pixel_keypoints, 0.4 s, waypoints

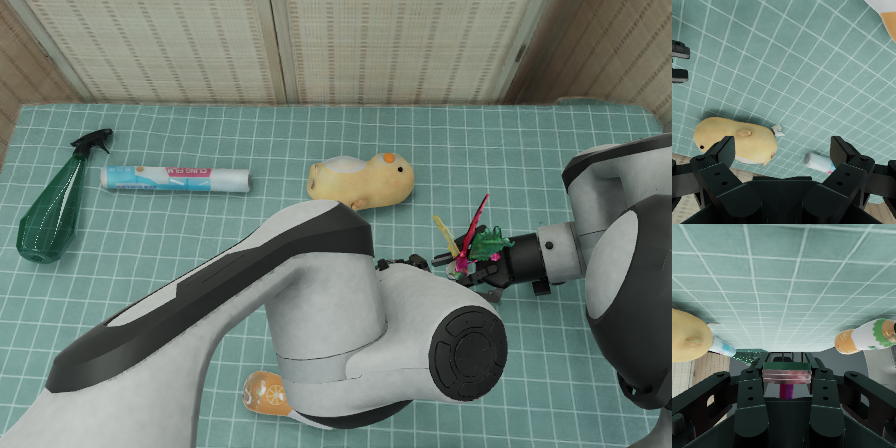R 182 82 801, -90 21 38, 5 92 -39, 31. L 37 79 664, -18 -4 98, -90 41 -15, 85. Camera 880, -1 -38 -92

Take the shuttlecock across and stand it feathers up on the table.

R751581531673575530677617531 L541660537486695511533619536
